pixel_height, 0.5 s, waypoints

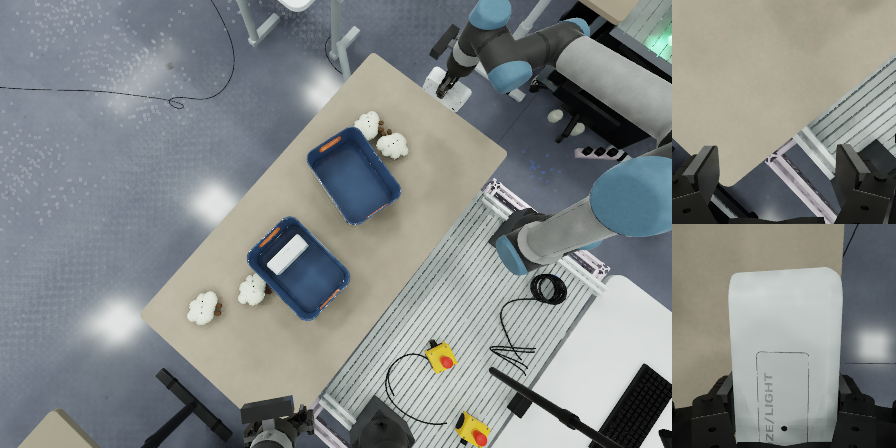R 332 906 546, 0 100 0, 63 0 78, 43. L -111 770 -311, 0 100 -1, 99 0 17, 66. Camera 1071, 0 99 14, 100 0 0

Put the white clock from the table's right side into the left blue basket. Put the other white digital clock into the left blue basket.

R394111177500453499460 L286414299499500500499
